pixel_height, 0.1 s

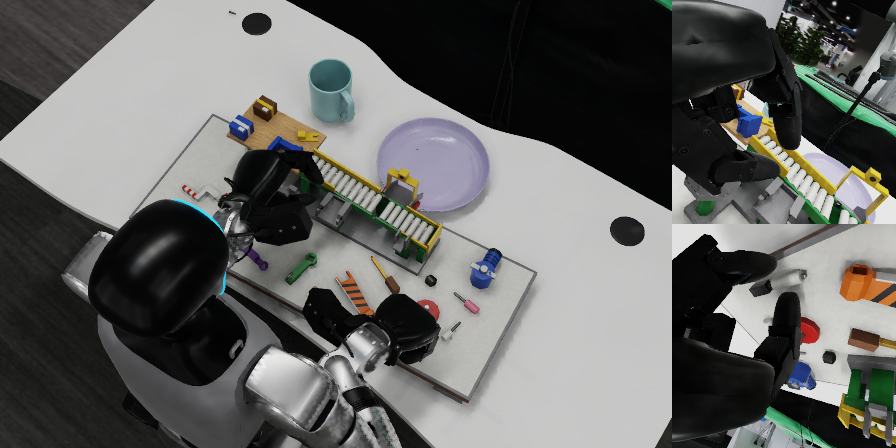R 89 1320 563, 0 100 0, 50 0 86, 22, tips -9 70 130, -7 100 128, -48 45 62. L -32 1204 764, 65 72 23, -33 54 -77, 17, tips 6 -77 129, 8 -96 128, -40 -46 63. Camera 1383, 0 86 50, 100 0 0

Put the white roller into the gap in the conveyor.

R394342056499502501506t500500500i500499500 L313189179500500500505t500500500i500501500
